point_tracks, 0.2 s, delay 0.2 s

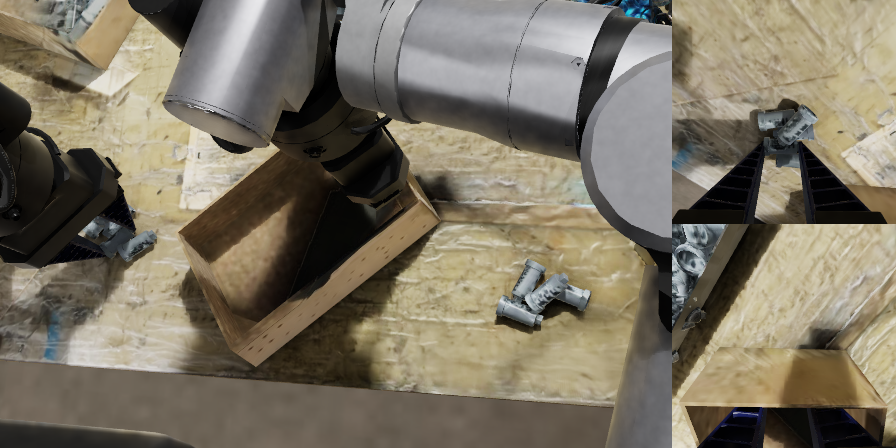R 39 -45 744, 35 19 92, 51 78 -36, 35. L -216 12 807, 26 24 93, 73 -69 -3, 35. Camera 714, -26 -25 -93
0: (330.8, 134.8, 0.635)
1: (363.2, 150.6, 0.754)
2: (395.4, 197.2, 0.735)
10: (40.0, 203.7, 0.695)
11: (133.9, 217.0, 0.806)
12: (93.0, 255.9, 0.808)

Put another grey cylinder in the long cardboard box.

0: (333.4, 135.4, 0.638)
1: (361.6, 145.8, 0.760)
2: (401.2, 202.9, 0.735)
10: (28.7, 199.9, 0.681)
11: (112.4, 226.8, 0.793)
12: (97.2, 241.3, 0.794)
